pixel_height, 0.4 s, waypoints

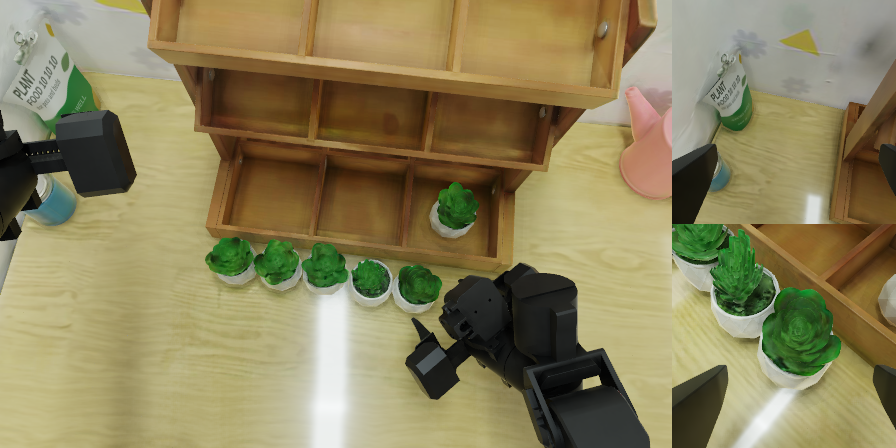R 136 677 123, -43 72 54, 78 0 62, 76. L -263 415 228, -11 62 78, 99 0 14, 86. Camera 764, 0 95 32, 100 0 0

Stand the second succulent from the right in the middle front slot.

R434300071500500500499 L035132349500499500500
